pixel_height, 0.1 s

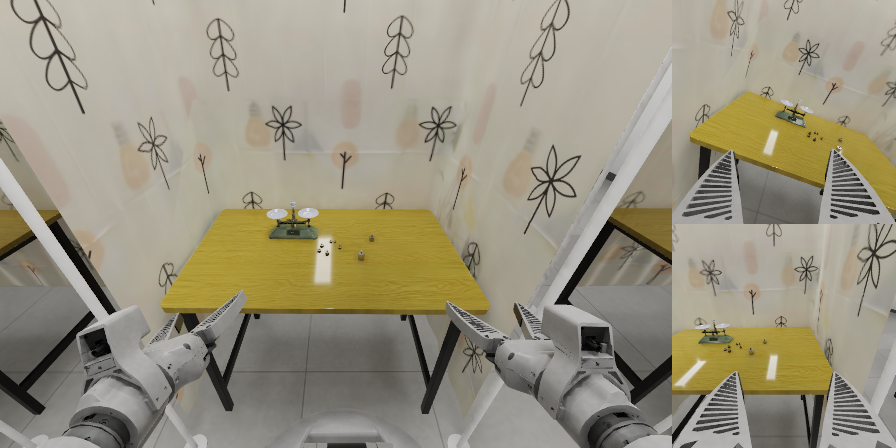R 274 405 339, -2 34 94, 100 3 1, 118. L -233 402 338, 0 34 94, 94 -33 12, 119. Base. Camera 643, 0 54 84, 100 0 0

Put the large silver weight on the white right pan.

R484309237 L210308240500500500499 B508505500
